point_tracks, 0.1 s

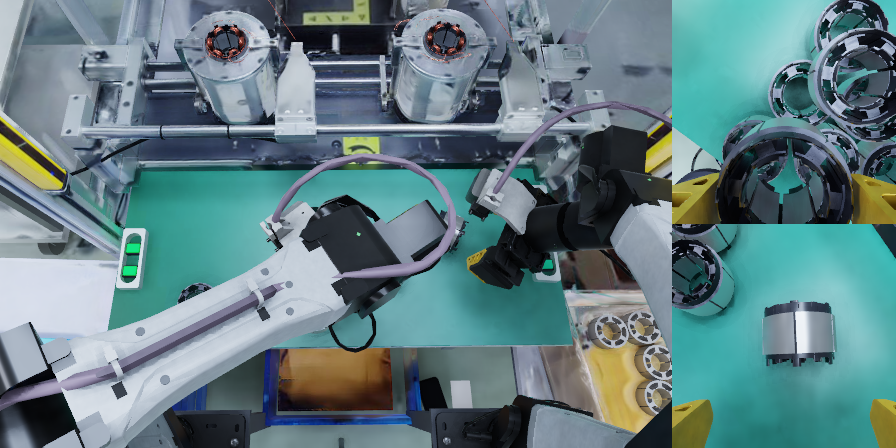R 212 15 663, -47 10 88, 47 -81 34, 82. L -16 73 613, -19 10 98, 77 -60 21, 60. Camera 722, 0 -35 -94
0: (563.6, 227.4, 0.558)
1: (473.8, 265.7, 0.646)
2: (499.9, 206.0, 0.680)
10: (342.0, 281.2, 0.496)
11: (347.1, 260.9, 0.621)
12: (299.6, 299.6, 0.604)

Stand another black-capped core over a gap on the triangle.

0: (559.7, 221.4, 0.559)
1: (474.0, 262.3, 0.650)
2: (500.1, 202.0, 0.683)
10: (348.1, 284.2, 0.502)
11: (339.1, 270.8, 0.623)
12: (316.4, 288.7, 0.615)
